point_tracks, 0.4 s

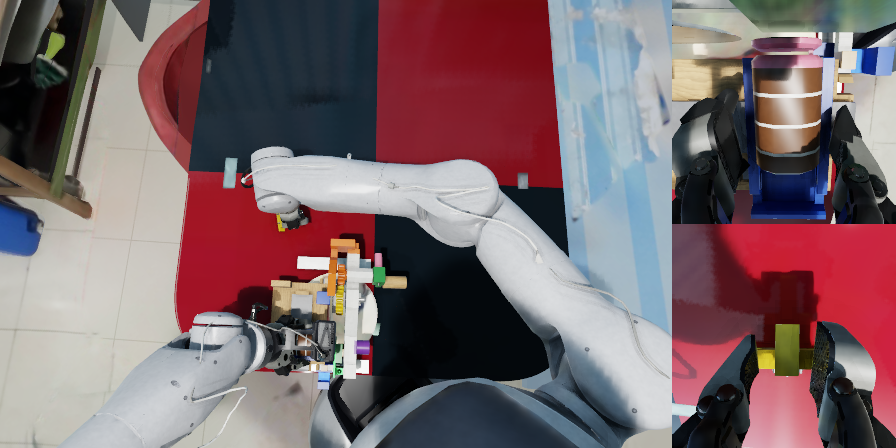R -95 -25 986, 5 20 98, 17 96 -21, 35. L -62 240 851, 49 21 85, -3 98 -22, 56. Camera 994, 0 -22 -97
0: (286.3, 199.8, 0.868)
1: (293.1, 201.8, 0.991)
2: (296.7, 224.7, 0.980)
10: (267.1, 347.0, 0.749)
11: (303.8, 364.9, 0.842)
12: (305.5, 325.0, 0.859)

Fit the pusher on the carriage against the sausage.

0: (286.1, 197.6, 0.851)
1: (292.4, 199.9, 0.974)
2: (296.1, 223.3, 0.962)
10: (259.6, 348.3, 0.734)
11: (298.3, 367.0, 0.827)
12: (299.4, 324.9, 0.845)
